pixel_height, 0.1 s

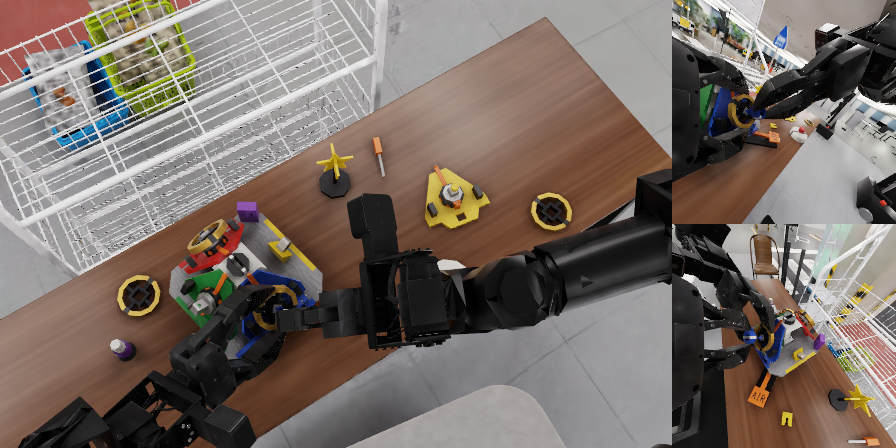R -59 907 208, -60 79 10, 79 57 21, 25. L -79 934 234, 63 35 70, 20 79 -58, 64. Camera 1089, 0 93 36, 100 0 0

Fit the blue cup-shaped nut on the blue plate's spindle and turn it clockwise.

R291319182501502501484 L278307155500500500490
